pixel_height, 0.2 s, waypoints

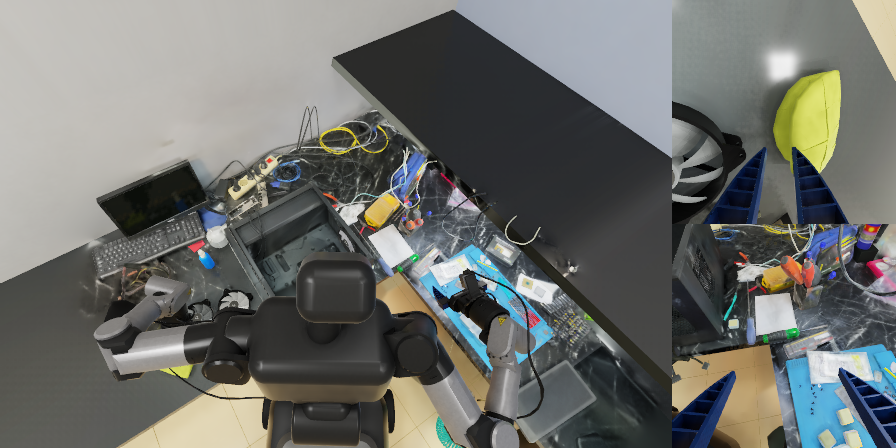R 388 1150 425, -31 60 74, 92 -2 40, 102. L -544 1334 268, -13 91 -40, -28 -42 -86, 25. Camera 1382, 1 87 49, 100 -1 0

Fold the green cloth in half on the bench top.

L179341058504500499509
